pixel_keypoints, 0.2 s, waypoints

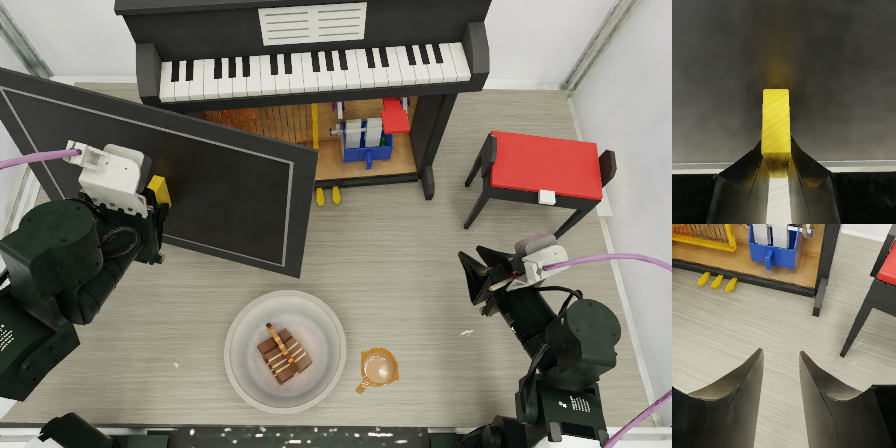R 204 47 698, -40 -77 49, 92 -36 19, 30. L -235 -24 623, 19 -68 71, 97 25 -2, 14. Camera 826, 2 -43 -90

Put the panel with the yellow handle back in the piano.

R684653498621556497653536497 L319574508356451471340448472
